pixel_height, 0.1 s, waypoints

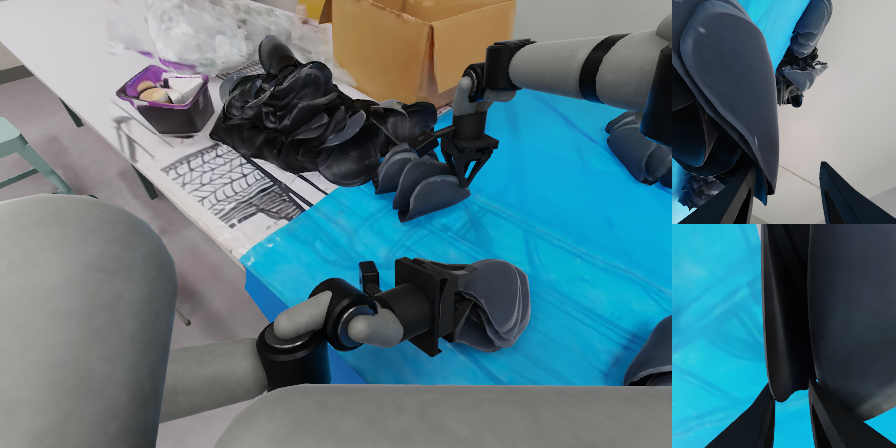R 250 415 518, 10 97 -23, -22 25 94, 21. L 167 364 239, 85 20 48, -7 -87 49, 40. Base. Camera 497, 0 72 69, 100 0 0

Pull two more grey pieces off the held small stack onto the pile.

R464158128500500501501 L442299136500501502501 B500500500
